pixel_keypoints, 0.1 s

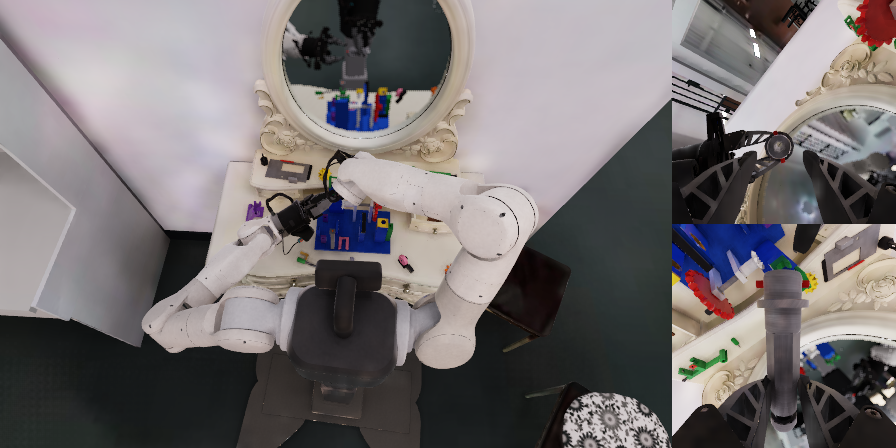R 67 -162 1097, 6 -23 97, -78 -61 -10, 20. L -15 -82 1117, 86 -50 -4, -17 -36 92, 40. Camera 1242, 1 -47 -88

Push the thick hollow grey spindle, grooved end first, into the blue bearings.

R524419500526417499521409501 L463485497497448502502458494
